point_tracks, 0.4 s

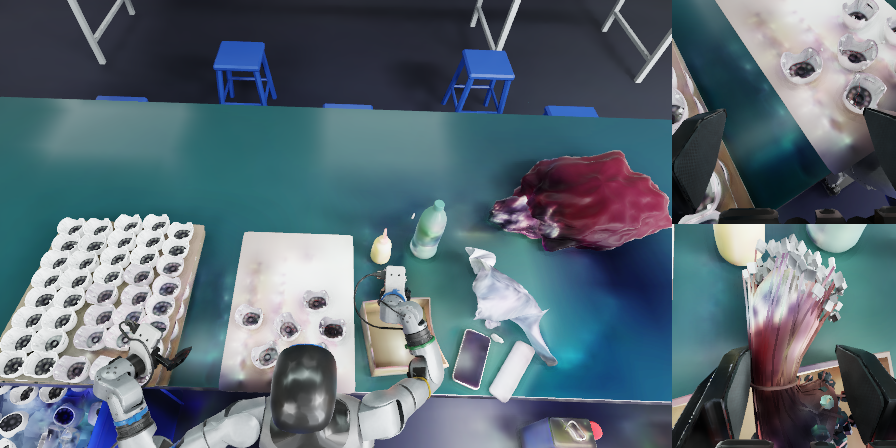R 173 188 1155, 21 -15 97, 98 3 -21, 49. L -382 276 954, 42 -24 87, 85 43 -30, 82. Camera 1180, 2 -57 -82
0: (393.4, 304.2, 1.040)
1: (384.5, 288.9, 1.163)
2: (408.7, 290.5, 1.148)
10: (130.7, 368.2, 0.849)
11: (190.8, 351.6, 0.939)
12: (159.2, 329.6, 0.969)

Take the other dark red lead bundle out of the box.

0: (386.2, 295.9, 1.052)
1: (383.9, 282.2, 1.171)
2: (393.7, 282.4, 1.166)
